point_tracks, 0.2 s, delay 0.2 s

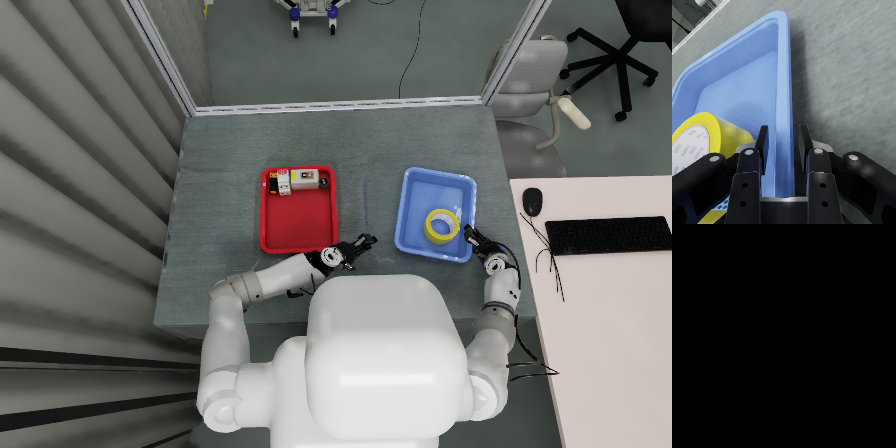R 452 19 1288, -17 -58 80, 83 35 44, 29. L 107 60 1192, 68 -22 70, 47 -60 -65, 33. Camera 1234, 1 -37 -93
0: (488.5, 252.6, 1.193)
1: (466.0, 227.1, 1.277)
2: (475.9, 232.2, 1.299)
10: (344.8, 254.0, 1.109)
11: (375.2, 238.3, 1.175)
12: (366.1, 248.0, 1.210)

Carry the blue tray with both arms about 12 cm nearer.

0: (488.3, 252.9, 1.191)
1: (468.8, 228.8, 1.282)
2: (472.9, 230.9, 1.291)
10: (344.9, 254.0, 1.109)
11: (375.1, 238.5, 1.175)
12: (366.2, 248.0, 1.209)
